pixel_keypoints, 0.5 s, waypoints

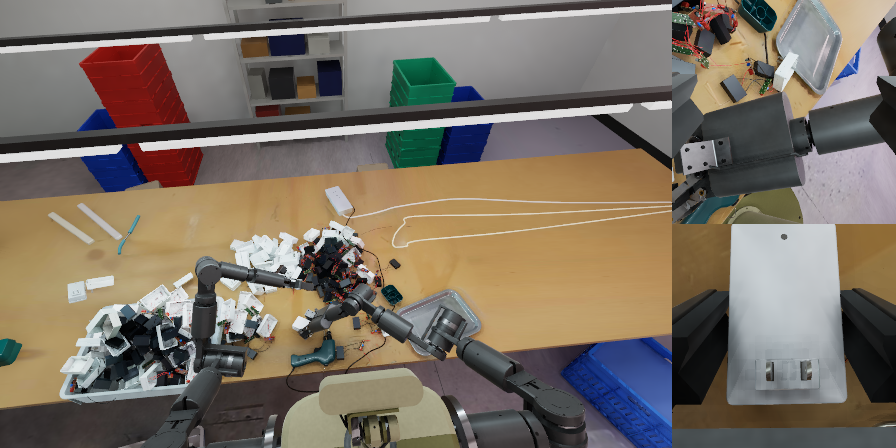R -123 408 1269, -50 42 76, 45 -62 64, 50. L -101 218 1095, 82 28 49, 54 -12 -83, 76. Camera 1245, -3 -69 -73

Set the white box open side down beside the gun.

R483644505468656516471647495 L439584500479595496464593504
